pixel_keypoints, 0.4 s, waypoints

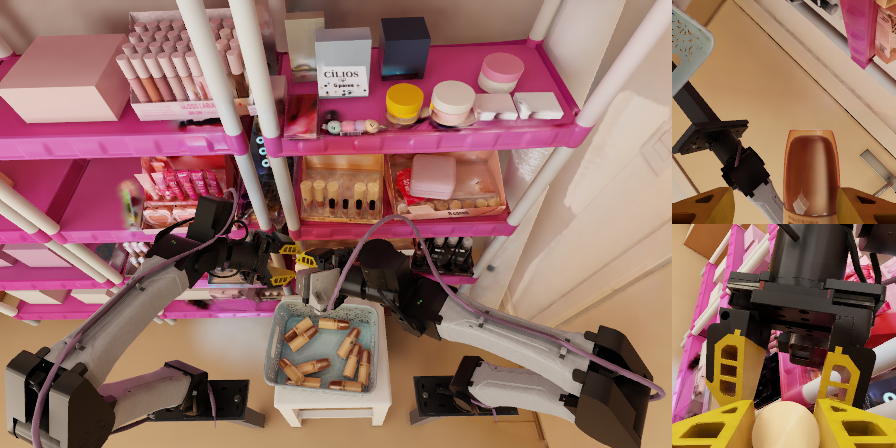R -64 85 666, -90 -14 42, 6 -98 -19, 27. L -89 79 722, 85 18 49, 30 -93 -19, 44. Camera 742, -2 -55 -84

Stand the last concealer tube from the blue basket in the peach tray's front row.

R547568517493524511502503519 L386567439451564460433596485
